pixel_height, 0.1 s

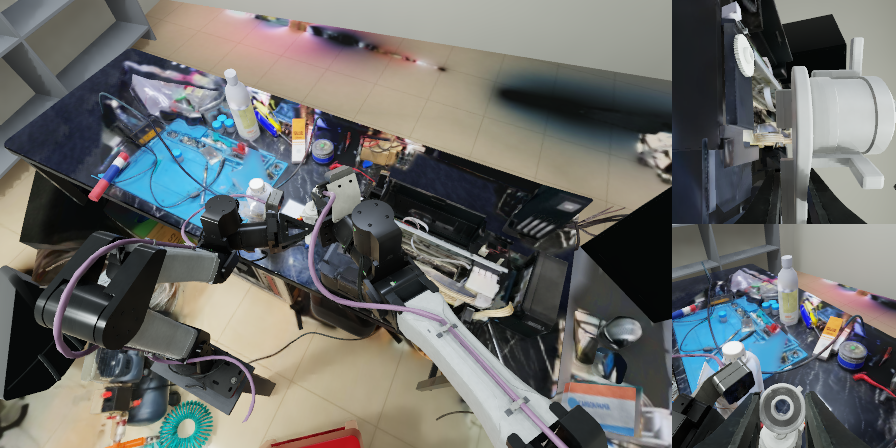R -26 500 346, -50 21 84, 86 4 51, 23. L -61 628 340, 98 11 17, 13 -98 -14, 11. Camera 783, 0 87 49, 100 0 0

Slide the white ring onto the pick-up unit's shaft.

R319203246493501495493 L308230155500500500489
